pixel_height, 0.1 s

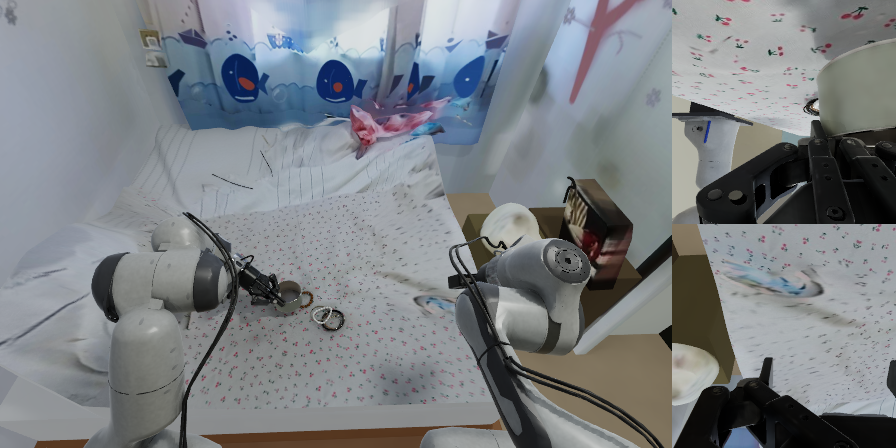R 339 688 469, -1 88 47, -100 -2 1, 87. L -173 977 595, 78 52 -36, 38 7 92, 6. Camera 1072, 1 71 70, 100 -1 0

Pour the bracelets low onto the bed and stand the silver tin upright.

L278305085504504503494
